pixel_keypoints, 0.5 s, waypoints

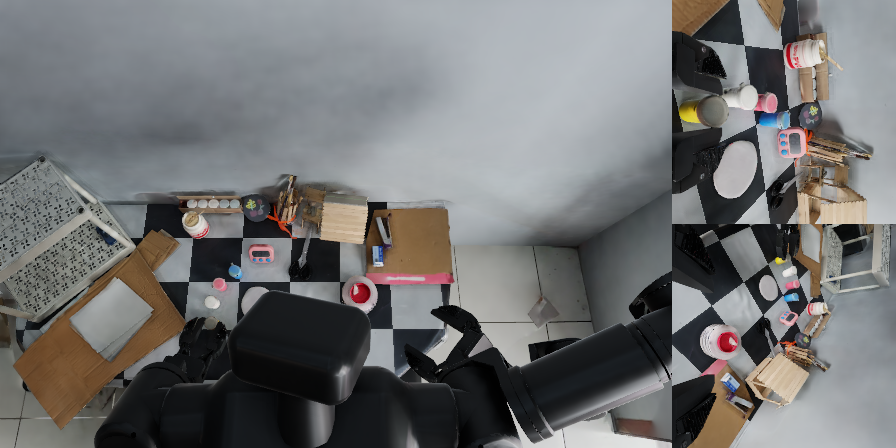R 168 216 1020, -63 -31 71, 64 -73 25, 82. L -326 259 1255, 23 -69 68, 97 23 -9, 36. Camera 1322, -1 -33 -95

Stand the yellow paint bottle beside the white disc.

R625695500565681500593624500 L351724482384665482359655483
